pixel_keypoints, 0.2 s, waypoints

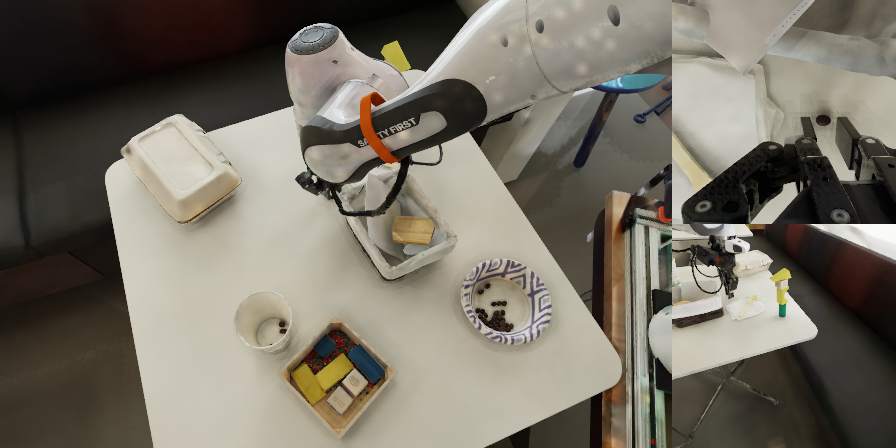R -9 -69 853, 6 50 86, -78 57 -27, 23. Camera 755, -1 -45 -89

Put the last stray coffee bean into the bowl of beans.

R492389499504441498489456500
